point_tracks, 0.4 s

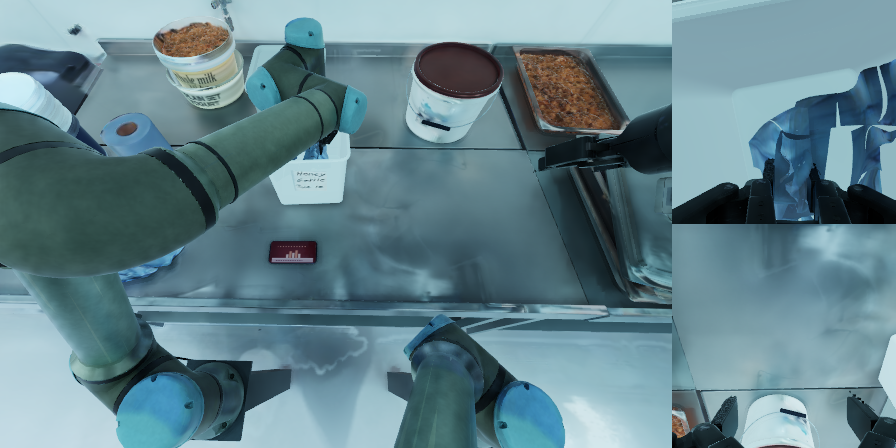R 379 -97 437, 0 0 100, -100 0 0, 87. L -59 -227 792, 1 46 89, -99 -14 8, 26. Camera 766, -1 -46 -89
0: (654.7, 142.5, 0.317)
1: (600.0, 164.8, 0.437)
2: (534.6, 164.9, 0.437)
10: (312.8, 114.1, 0.686)
11: (308.5, 146.7, 0.794)
12: (323.8, 148.5, 0.791)

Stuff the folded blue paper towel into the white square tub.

0: (654.8, 142.4, 0.317)
1: (600.2, 164.8, 0.437)
2: (534.5, 164.9, 0.437)
10: (311.4, 117.2, 0.697)
11: (311.6, 149.5, 0.804)
12: (318.1, 150.3, 0.803)
